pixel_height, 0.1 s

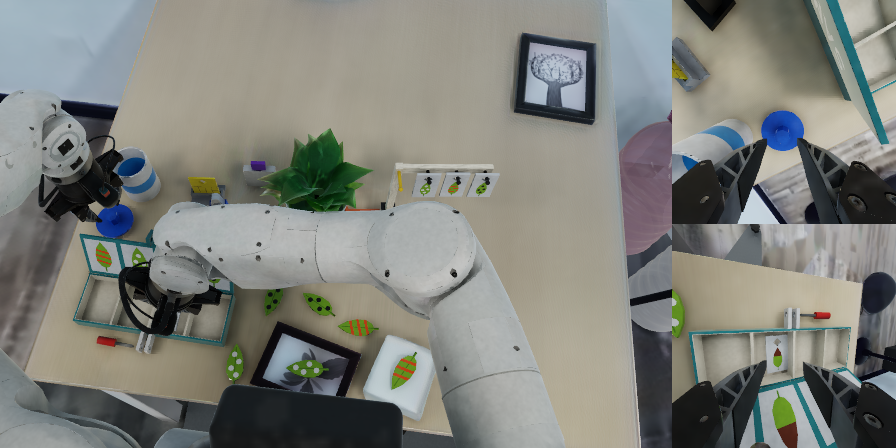R -275 916 304, -35 94 1, -93 -35 14, 43. L -410 924 478, 0 100 0, -61 0 -80, 37. Camera 988, 0 90 43, 100 0 0

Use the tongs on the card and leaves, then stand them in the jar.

R174301074501500500499 L104208064500500500501
